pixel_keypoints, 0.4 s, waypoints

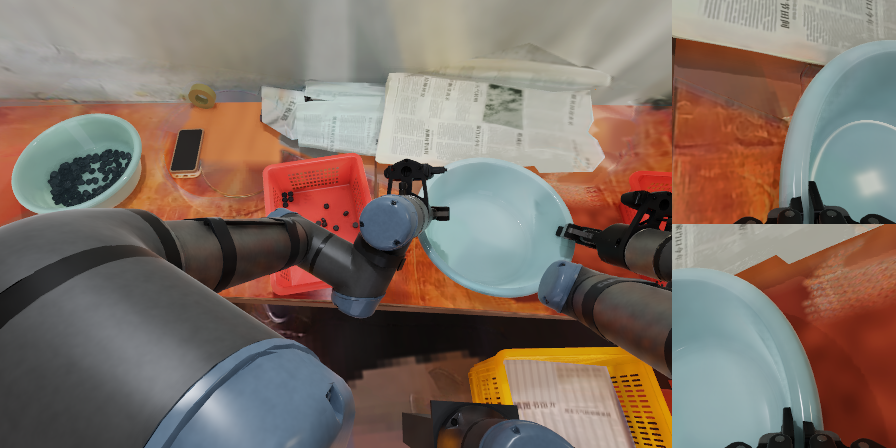R 481 17 726, -12 -15 98, 94 29 16, 8. L 189 -26 758, 39 -8 92, 92 1 -39, 8. Camera 761, -3 -45 -89

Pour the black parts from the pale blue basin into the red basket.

R779531499713506495740520504 L575487498601482488570482508
